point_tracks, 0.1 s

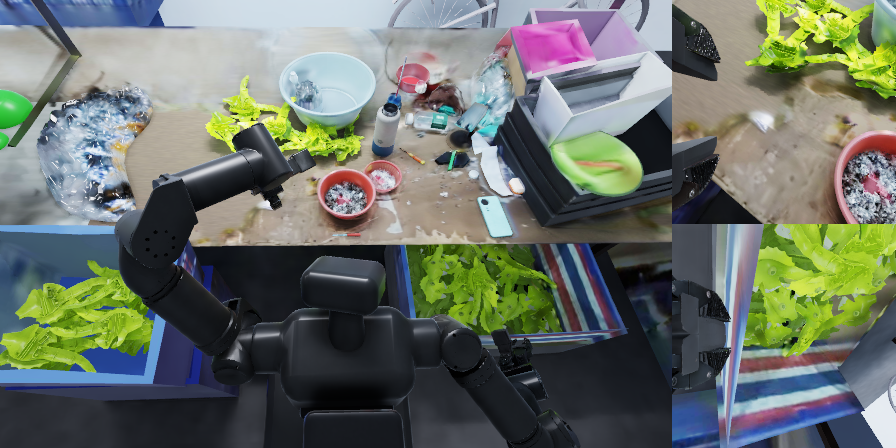R 685 438 1306, 56 -17 81, 74 -33 -58, 0. L -207 -101 1036, -21 4 98, 49 87 7, 59. Camera 1073, 2 -49 -87
0: (516.5, 357.8, 1.209)
1: (518.4, 342.8, 1.312)
2: (524.0, 342.0, 1.300)
10: (266.4, 183.4, 0.919)
11: (272.2, 201.4, 1.039)
12: (258.6, 178.0, 1.034)

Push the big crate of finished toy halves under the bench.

0: (515.0, 348.0, 1.214)
1: (516.8, 332.2, 1.317)
2: (522.5, 331.4, 1.304)
10: (266.4, 183.5, 0.919)
11: (272.2, 201.4, 1.039)
12: (258.7, 178.0, 1.034)
